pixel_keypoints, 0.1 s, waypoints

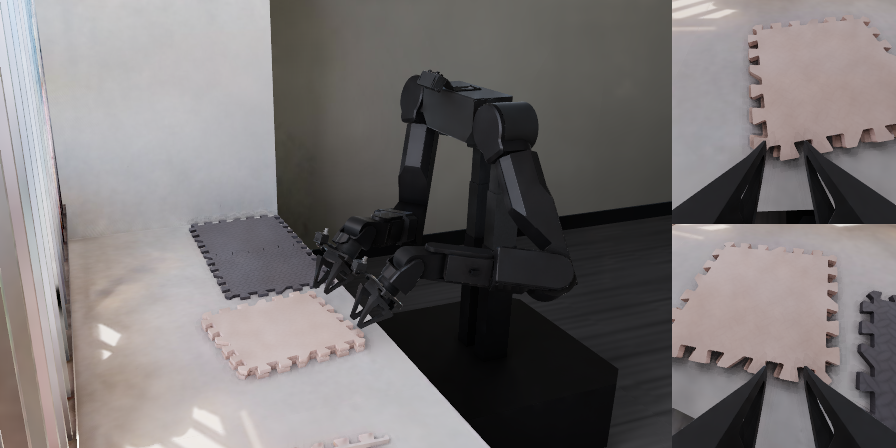R -33 153 1759, -55 81 -19, -63 -25 74, 41. L 51 212 1604, -67 74 1, -32 -31 89, 42. Base. Camera 801, 0 -94 -34

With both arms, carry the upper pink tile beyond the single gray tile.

R512535503494601501477588504 L559585502519634504529654501 B500500499
